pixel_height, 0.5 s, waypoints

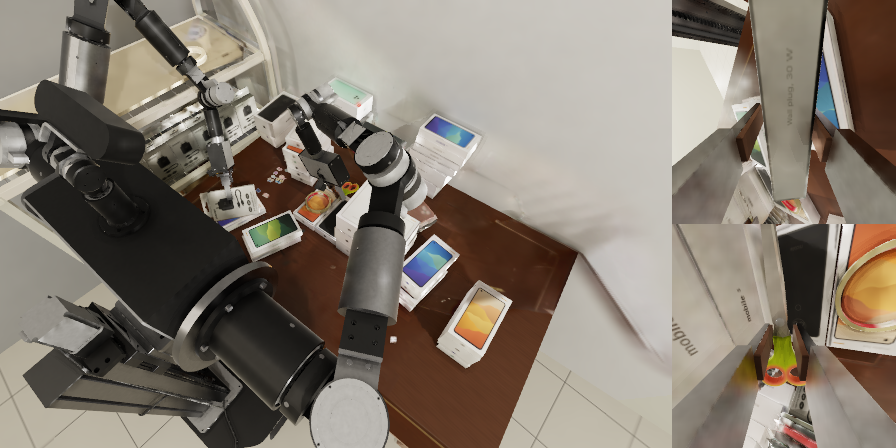R 14 797 609, 38 91 -17, -65 40 65, 18. L -338 823 633, 13 77 -63, -15 64 75, 37. Camera 918, 0 85 53, 100 0 0

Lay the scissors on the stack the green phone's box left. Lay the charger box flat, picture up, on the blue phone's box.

R342209056499500500491 L233197068500499501523
